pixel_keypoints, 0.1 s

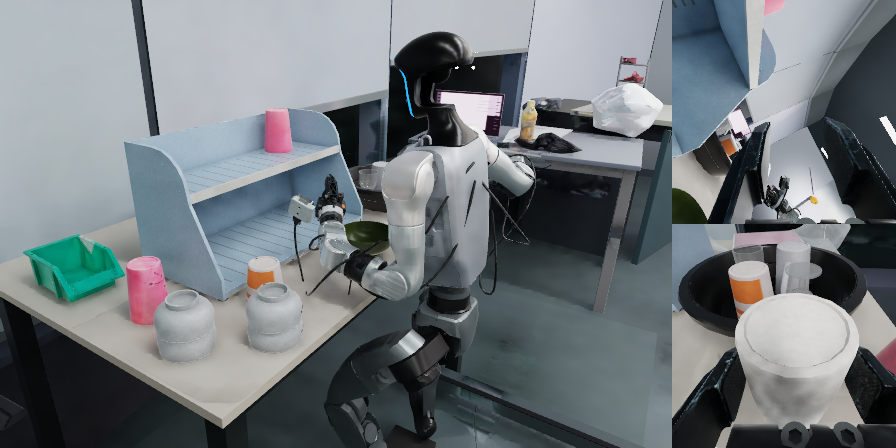R 352 -138 1465, -79 11 60, 55 -30 78, 63. L -16 -91 1147, -5 -75 65, 24 -64 -72, 36. Camera 528, 0 -93 -37

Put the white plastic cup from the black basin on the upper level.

R659405493615418497623411489 L495500500496430502490453498
